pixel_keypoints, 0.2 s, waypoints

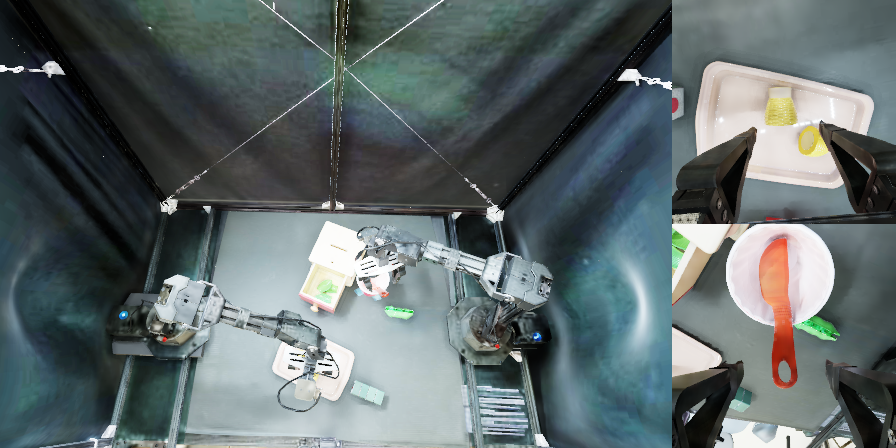R 133 174 1081, 7 64 76, 95 -28 15, 63. L -72 420 1094, -10 65 76, -99 -15 1, 63. Camera 1227, 3 -44 -90

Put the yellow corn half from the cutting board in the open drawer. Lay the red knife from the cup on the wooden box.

R547560514532600513559588513 L479695503464716503491723502
